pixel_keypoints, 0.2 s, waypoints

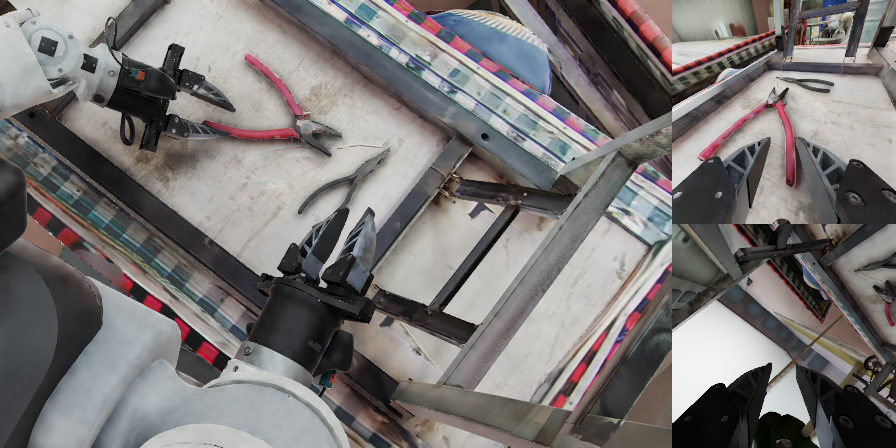R 13 -5 861, 46 -83 32, -70 -12 70, 29. L -157 -143 1198, 85 29 45, -25 96 -13, 31. Camera 1721, 0 -25 -97

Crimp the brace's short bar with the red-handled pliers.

R456648500533496498494488502 L282277452363356453375297453
